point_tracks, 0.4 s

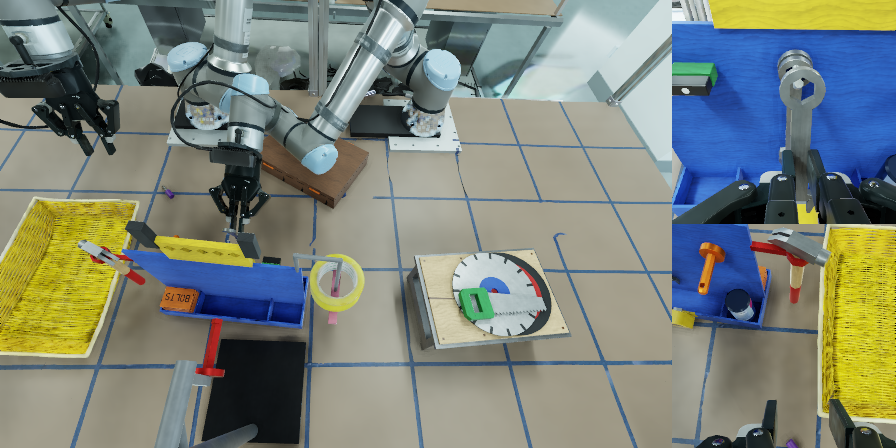R -471 -150 626, -2 75 66, -99 6 -9, 39. L -216 11 689, -11 99 5, -99 -11 -2, 12. Camera 813, 5 -48 -87
0: (65.8, 85.7, 0.547)
1: (114.7, 148.1, 0.629)
2: (82.9, 149.2, 0.623)
10: (242.6, 174.2, 0.683)
11: (229.8, 228.3, 0.688)
12: (244.6, 229.9, 0.689)

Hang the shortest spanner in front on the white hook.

0: (65.8, 85.6, 0.547)
1: (114.5, 148.0, 0.629)
2: (83.0, 149.2, 0.623)
10: (241.4, 182.0, 0.682)
11: (232.0, 236.5, 0.688)
12: (241.1, 237.5, 0.688)
